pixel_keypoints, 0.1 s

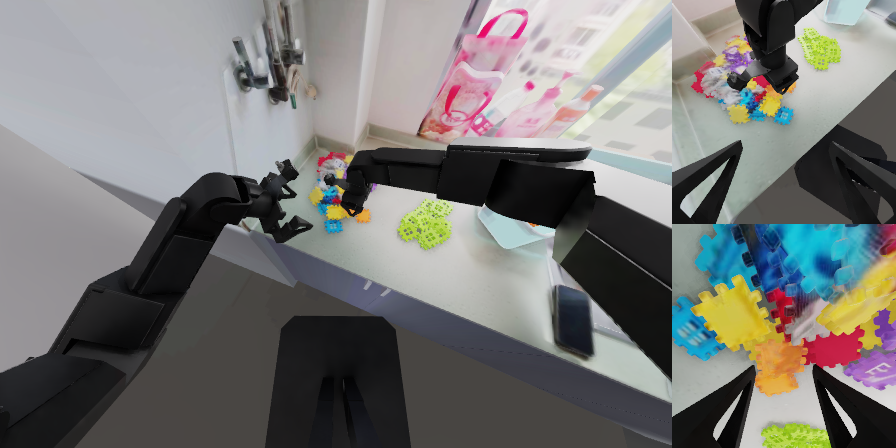R 64 -58 622, 1 50 87, 39 -80 46, 65. L -86 -33 446, 63 7 78, 46 77 -44, 99. Base. Camera 531, 1 -51 -86

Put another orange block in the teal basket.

R523437501514492497523459504 L415467500 B500500500
